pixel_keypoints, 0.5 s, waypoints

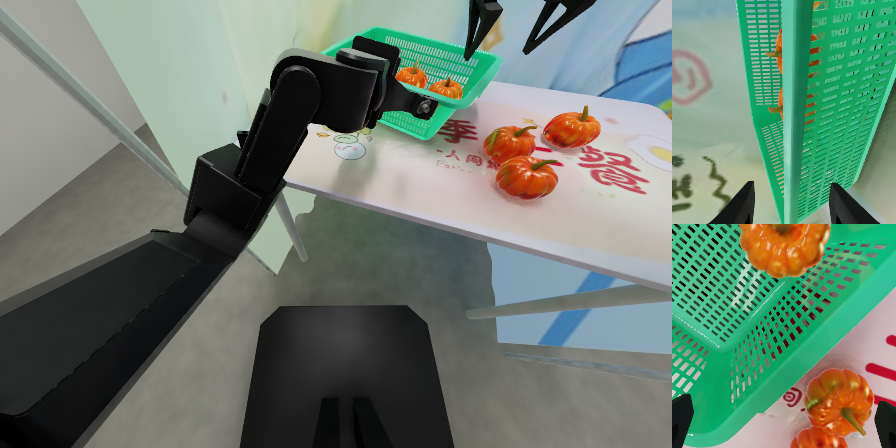R 279 -300 320, 6 39 92, 100 -8 -3, 99. L 78 -259 343, 38 -61 69, -20 67 71, 39. Base. Camera 288, 0 -50 -87

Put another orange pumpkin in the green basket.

R792111409653290430732277429 L505317443524325458535259433 B500500499
